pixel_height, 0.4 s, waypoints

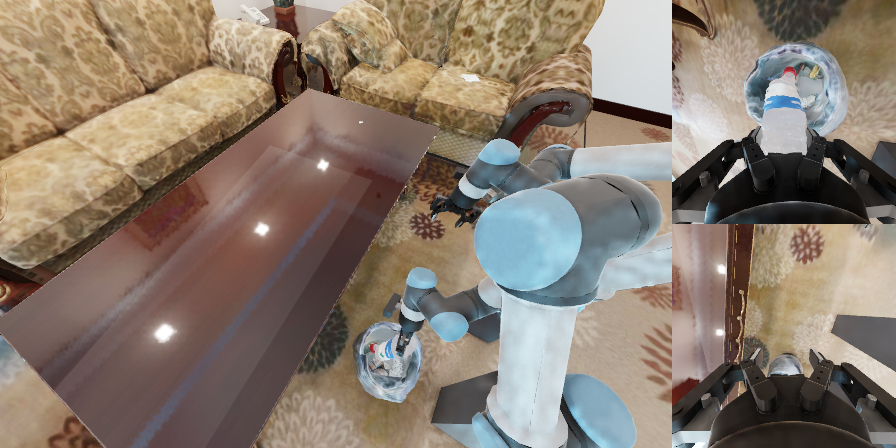R 369 675 529, -12 99 4, 94 12 -31, 73. L 236 931 201, -4 91 -41, 54 36 76, 65. Camera 1297, 1 80 60, 100 -1 0

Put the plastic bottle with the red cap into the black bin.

R445220621500500500501 L393361265502499496460
